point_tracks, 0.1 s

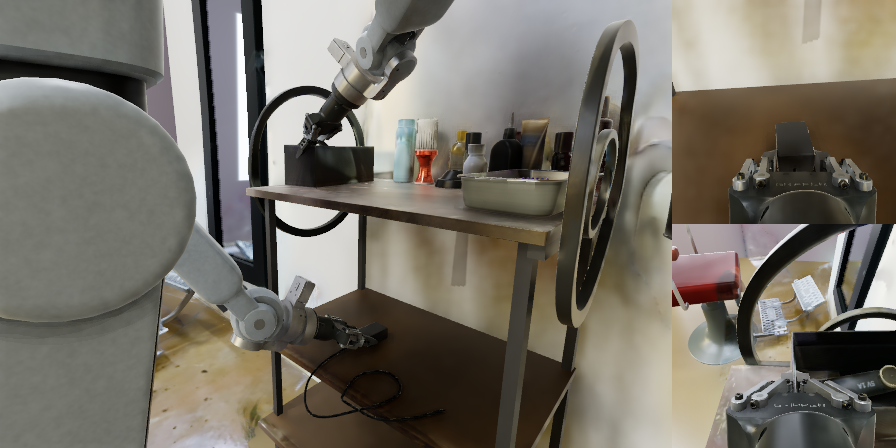R -84 -158 789, -58 52 63, 67 -15 73, 4. L 74 260 801, 74 32 59, 57 17 -80, 44. Camera 83, 0 -98 -21
0: (329.0, 117.0, 0.714)
1: (295.3, 154.6, 0.781)
2: (303.1, 154.6, 0.798)
10: (328.9, 329.5, 0.730)
11: (377.2, 342.9, 0.775)
12: (359.3, 331.0, 0.826)

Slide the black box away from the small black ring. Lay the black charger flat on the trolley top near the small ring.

0: (332.0, 117.0, 0.704)
1: (298.3, 155.1, 0.773)
2: (304.9, 155.1, 0.787)
10: (326.1, 326.3, 0.724)
11: (369.8, 336.7, 0.784)
12: (361.6, 331.3, 0.807)
